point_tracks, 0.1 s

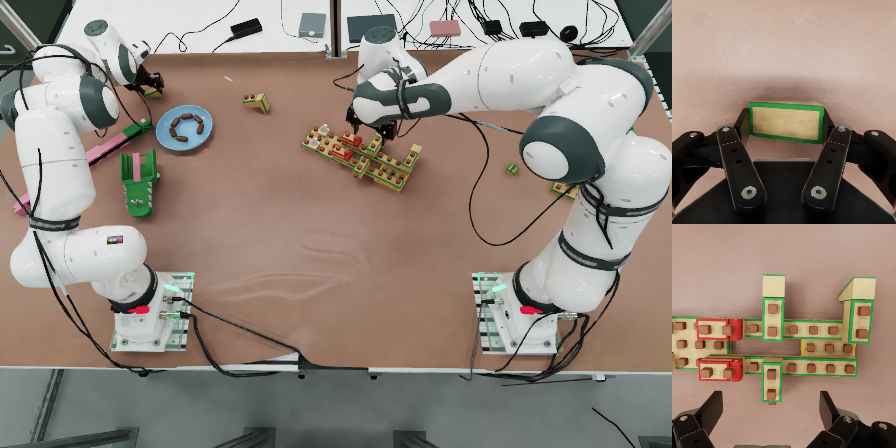R 102 -258 1130, 2 41 91, 88 43 -22, 88. L -700 -503 1430, -1 18 98, 99 -11 3, 63. Camera 1087, -2 -42 -91
0: (372.5, 110.9, 1.021)
1: (353.9, 131.6, 1.142)
2: (386.0, 145.3, 1.119)
10: (136.0, 73.8, 1.312)
11: (163.1, 90.7, 1.432)
12: (141.0, 92.8, 1.429)

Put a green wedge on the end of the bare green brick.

0: (372.5, 110.9, 1.021)
1: (353.9, 131.6, 1.142)
2: (385.9, 145.3, 1.119)
10: (135.7, 73.4, 1.309)
11: (157.6, 90.8, 1.428)
12: (146.0, 92.0, 1.426)
